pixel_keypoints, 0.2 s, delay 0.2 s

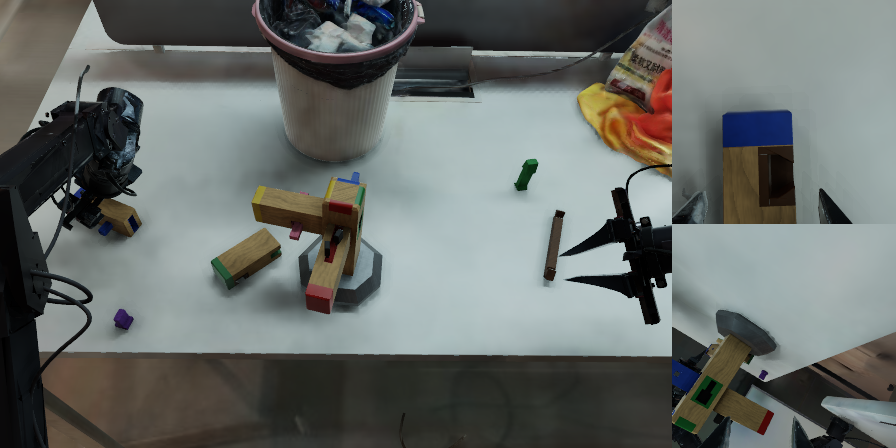R 314 56 688, -78 22 59, 16 97 -15, 28. L -389 -35 844, -48 34 81, 40 -74 55, 53. Camera 716, 2 -58 -81

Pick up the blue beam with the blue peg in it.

R838536500730534501738592499 L273426509278450507251495511
